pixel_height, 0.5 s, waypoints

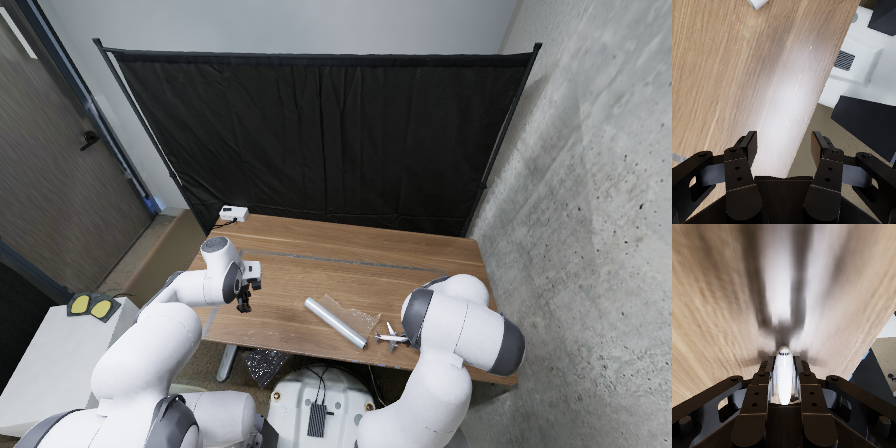R 313 1109 429, -55 84 5, -9 0 -100, 16. L -288 911 477, 6 100 1, 23 0 -97, 50. Camera 1151, 2 72 69, 100 -3 0

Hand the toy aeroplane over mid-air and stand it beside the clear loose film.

R407337029500499498484 L248301239500500499501
